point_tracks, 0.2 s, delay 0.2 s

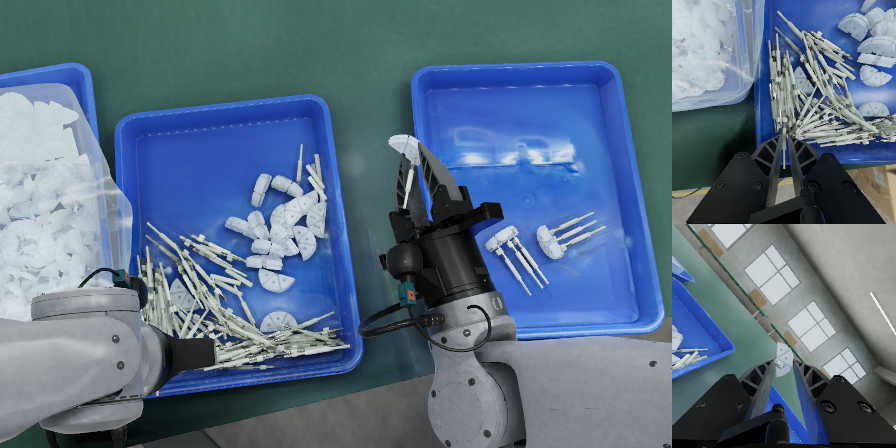R 78 -65 827, -25 -93 26, 64 -36 -68, 19. L -183 146 857, -3 18 98, 99 -10 4, 7. Camera 887, 0 -36 -93
0: (448.7, 272.9, 0.795)
1: (400.8, 166.0, 0.840)
2: (428.8, 149.5, 0.813)
10: (132.4, 364.9, 0.739)
11: (170.7, 365.0, 0.857)
12: (144.2, 367.9, 0.856)

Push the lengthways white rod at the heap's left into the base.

0: (449.1, 272.8, 0.795)
1: (407.8, 162.0, 0.834)
2: (422.0, 153.6, 0.820)
10: (131.8, 365.1, 0.739)
11: (167.4, 365.4, 0.858)
12: (147.8, 367.6, 0.857)
